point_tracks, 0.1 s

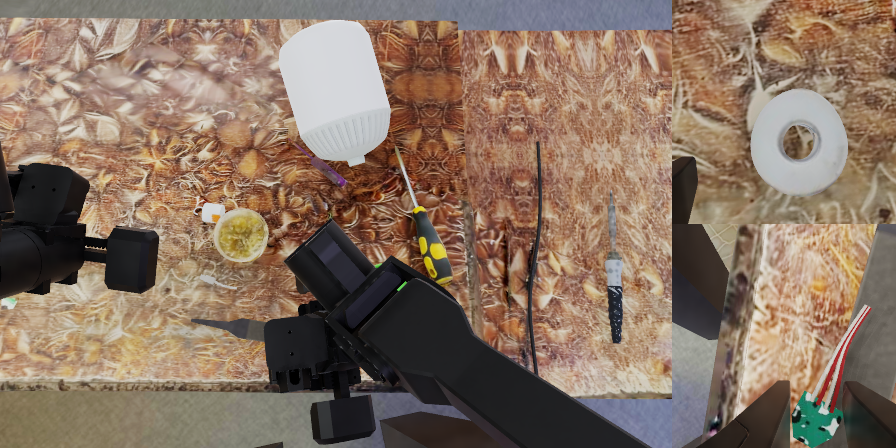R -33 152 570, -44 36 82, -14 -93 33, 14. L -270 21 562, 7 -9 99, 99 13 -6, 74. Camera 636, 0 -33 -94
0: (356.7, 336.1, 0.472)
1: (309.3, 368.4, 0.565)
2: (305.9, 339.0, 0.576)
10: (29.8, 258.5, 0.443)
11: (141.6, 247.6, 0.560)
12: (63.6, 236.5, 0.565)

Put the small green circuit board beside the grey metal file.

0: (351.0, 345.7, 0.488)
1: (306.2, 372.4, 0.582)
2: (303.3, 355.5, 0.588)
10: (30.0, 258.6, 0.443)
11: (141.8, 247.7, 0.559)
12: (63.6, 236.5, 0.565)
